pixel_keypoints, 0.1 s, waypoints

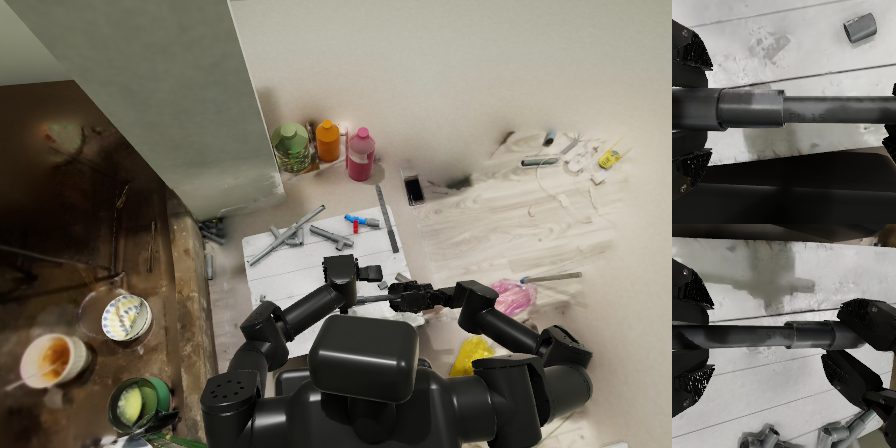R 188 246 1370, -58 15 80, -10 -99 12, 20. L 22 265 1373, 5 59 80, 8 80 -60, 34. Camera 1509, -1 -37 -93

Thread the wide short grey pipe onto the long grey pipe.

R582608499555613501555604499 L505592500507634494505601506
